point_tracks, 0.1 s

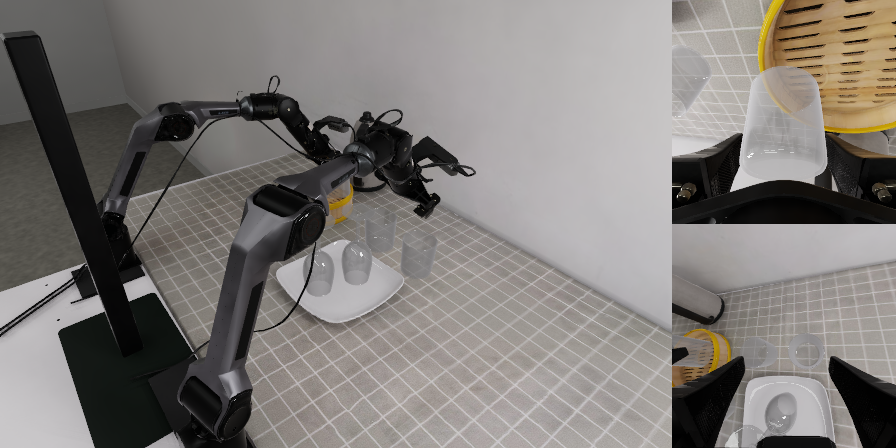R 161 -57 951, 31 37 87, 60 64 -49, 98. L -6 -151 1208, 54 61 57, -49 -32 81, 76. Camera 684, 1 -84 -54
0: (400.8, 170.5, 0.846)
1: (392.9, 181.0, 0.980)
2: (430.6, 214.6, 0.922)
10: (308.2, 136.4, 1.139)
11: (325.5, 164.8, 1.247)
12: (342.8, 172.5, 1.169)

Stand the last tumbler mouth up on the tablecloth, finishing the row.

0: (401.4, 161.3, 0.820)
1: (392.6, 164.5, 0.954)
2: (428.0, 204.3, 0.908)
10: (305.9, 128.3, 1.120)
11: (327.1, 161.4, 1.214)
12: (345.5, 160.3, 1.138)
